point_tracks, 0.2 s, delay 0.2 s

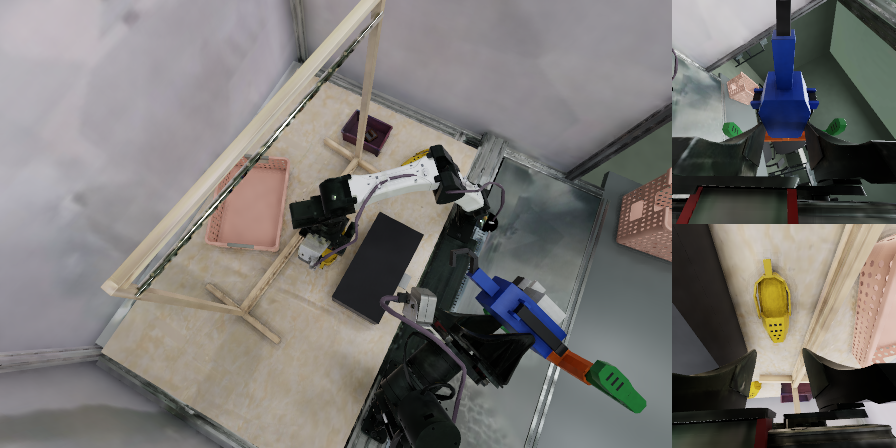R -7 12 948, -8 42 90, -89 -44 13, 76. L 252 154 495, 75 -66 2, 12 11 -99, 62. Camera 1007, 0 -31 -95
0: (337.0, 208.7, 0.840)
1: (348.8, 235.9, 0.942)
2: (318.8, 220.8, 0.955)
10: (446.1, 382.7, 0.492)
11: (525.6, 341.0, 0.455)
12: (490.6, 317.9, 0.536)

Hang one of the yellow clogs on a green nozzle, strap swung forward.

0: (337.6, 210.8, 0.851)
1: (348.7, 236.7, 0.954)
2: (320.5, 223.5, 0.965)
10: (446.1, 380.3, 0.490)
11: (512.7, 328.0, 0.471)
12: (495.3, 316.8, 0.512)
